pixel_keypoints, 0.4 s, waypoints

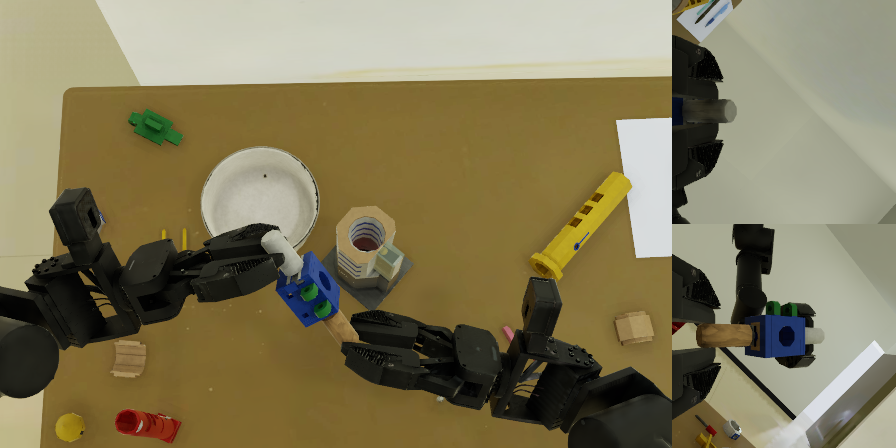R 20 130 935, -97 -23 -9, 5 -52 85, 22. L -66 30 880, 95 -24 -20, -5 52 -85, 22. Camera 1156, 0 -27 -96

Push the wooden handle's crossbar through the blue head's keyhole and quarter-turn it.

R617701499516675509516658489 L335580500437551511439535490
